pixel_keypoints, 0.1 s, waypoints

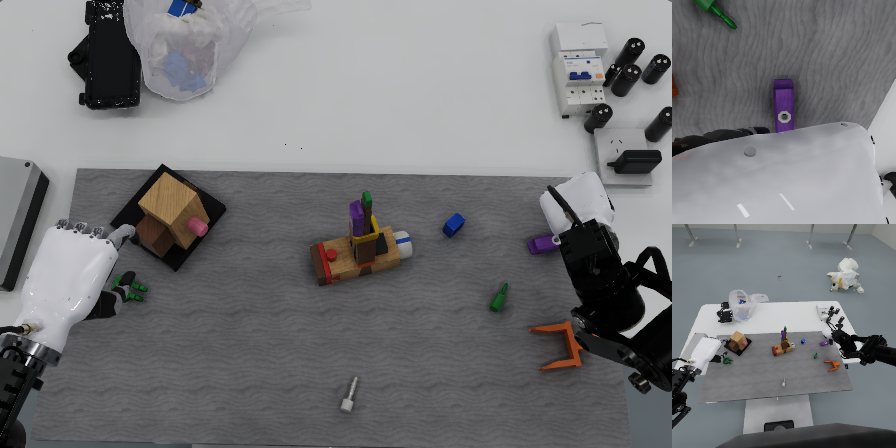R 325 14 968, 1 36 93, -21 -91 35, 31, tips -56 112 185, -63 168 204, -63 120 151, -83 124 141, -103 129 132. L -244 43 820, 50 -8 86, 20 -96 -21, 33, tips 36 111 188, 38 181 198, 43 127 147, 64 131 139, 85 135 132. Camera 977, 0 -36 -93

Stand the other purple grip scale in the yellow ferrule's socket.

R750472517729547515716494516t500501500i500499500m500500500 L212575501301518499295585501t500501500i500499500m500500500
